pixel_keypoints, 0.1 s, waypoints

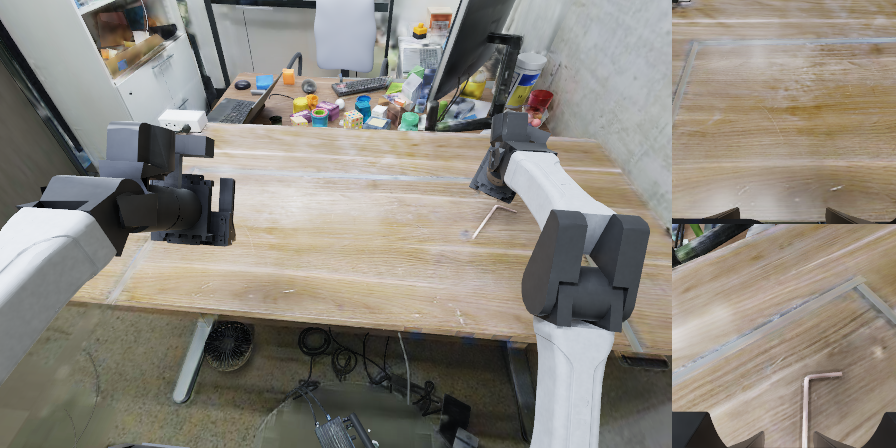R 363 -68 801, 38 1 92, 82 46 -34, 42. L -211 20 568, 9 -3 100, 99 7 -9, 73. Camera 624, -1 -69 -72

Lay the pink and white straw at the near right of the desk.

R652458535641463528663478528 L334527500
